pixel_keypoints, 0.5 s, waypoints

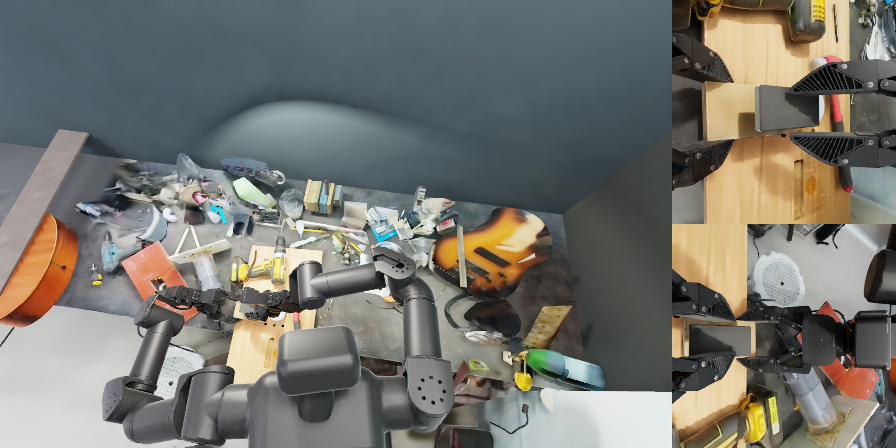R -298 289 1182, -67 27 69, 9 -90 44, 37. L -351 320 1253, 66 38 64, -9 89 -44, 62. Camera 1308, 0 -44 -90

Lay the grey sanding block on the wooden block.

R432619512414633514416616508 L377618500404642504407617496
